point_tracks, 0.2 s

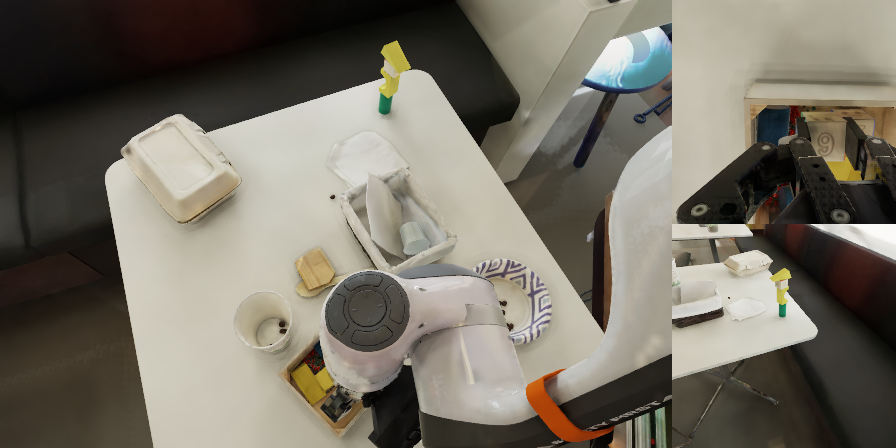R 37 246 650, 3 51 86, -68 64 -36, 30. Camera 755, -1 -45 -89
0: (361.9, 369.4, 0.546)
1: (371.0, 374.1, 0.658)
2: (349.4, 399.7, 0.641)

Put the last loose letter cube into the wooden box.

0: (363.6, 368.6, 0.549)
1: (365.9, 380.0, 0.656)
2: (357.1, 390.1, 0.649)
